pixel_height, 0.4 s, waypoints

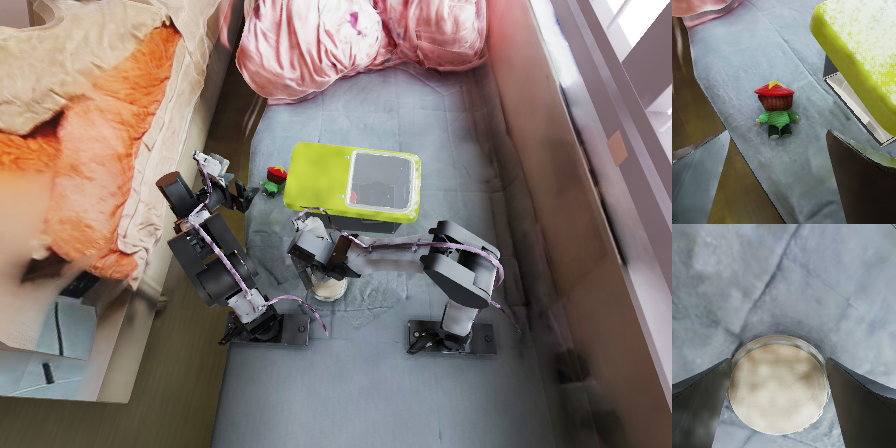R -44 899 353, -25 86 45, 87 0 49, 85. L -258 787 561, 54 18 82, 84 -3 -54, 86. Camera 940, -1 88 48, 100 1 0

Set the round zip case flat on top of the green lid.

R323265084497498498477 L243182154500500500501
